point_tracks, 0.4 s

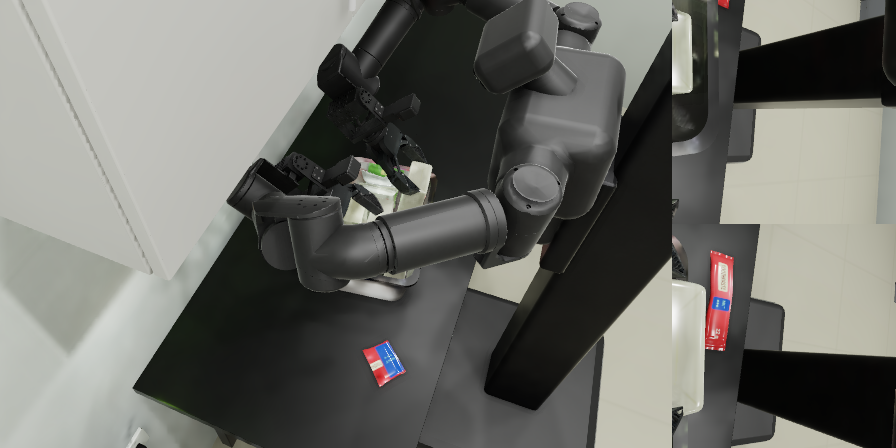R 192 -98 1274, 68 57 47, -25 78 -58, 84. L 93 29 1164, 77 52 37, -25 78 -58, 108. Camera 1167, 1 -60 -80
0: (387.0, 147.9, 1.218)
1: (423.8, 164.9, 1.304)
2: (416.4, 198.1, 1.244)
10: (336.5, 207.2, 1.120)
11: (374.2, 262.9, 1.127)
12: (386.8, 214.4, 1.201)

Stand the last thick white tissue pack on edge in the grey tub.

0: (385.0, 167.5, 1.268)
1: (420.0, 185.6, 1.349)
2: (414.2, 211.9, 1.300)
10: (336.5, 207.1, 1.120)
11: (374.1, 262.8, 1.127)
12: (386.8, 214.5, 1.201)
